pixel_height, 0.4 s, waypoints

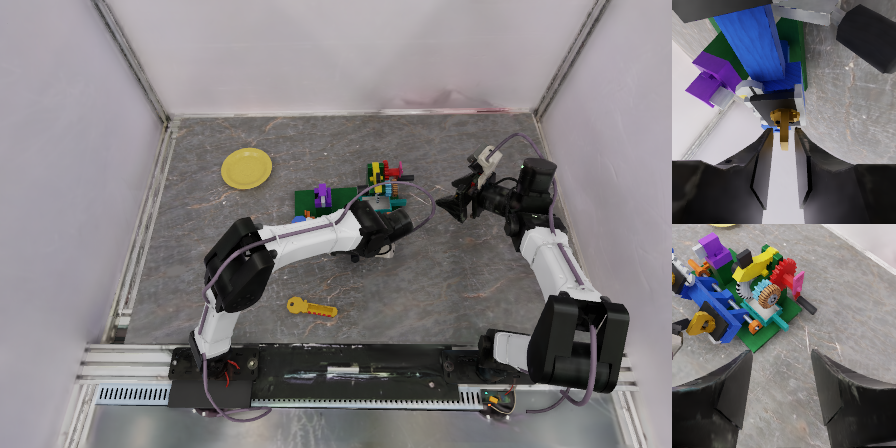R 229 774 502, -72 30 62, 65 1 76, 60. L -47 854 445, -28 81 52, -13 51 -85, 20. Camera 962, -3 88 48, 100 3 0

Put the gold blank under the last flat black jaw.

R449192188500500500499 L326237130495500498533
